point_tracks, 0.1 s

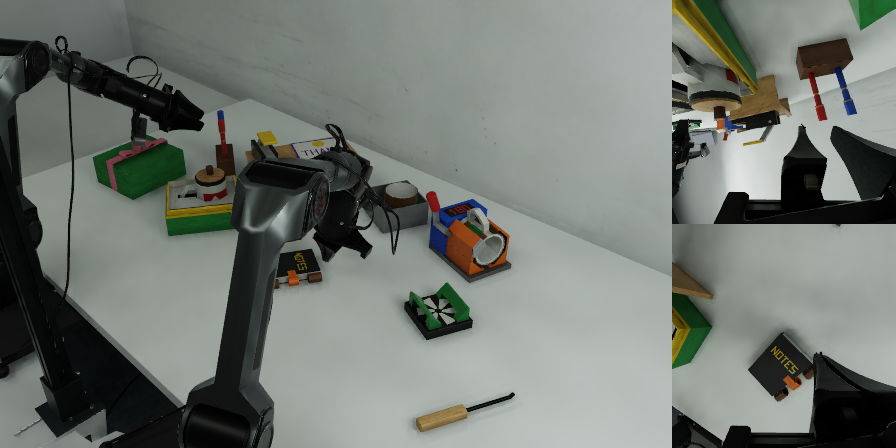R -12 53 1191, -14 62 77, 80 53 -28, 0. L -298 -224 1429, 83 29 47, -15 -70 70, 35. Camera 738, -1 -84 -54
0: (338.8, 211.0, 1.099)
1: (324.8, 250.8, 1.194)
2: (333.8, 256.8, 1.188)
10: (143.1, 98.6, 1.373)
11: (197.2, 112.5, 1.449)
12: (197.3, 127.6, 1.410)

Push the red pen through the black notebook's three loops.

0: (339.1, 210.4, 1.097)
1: (324.9, 249.7, 1.193)
2: (333.7, 255.8, 1.187)
10: (147.0, 101.7, 1.400)
11: (200.7, 113.0, 1.474)
12: (203.0, 123.5, 1.430)
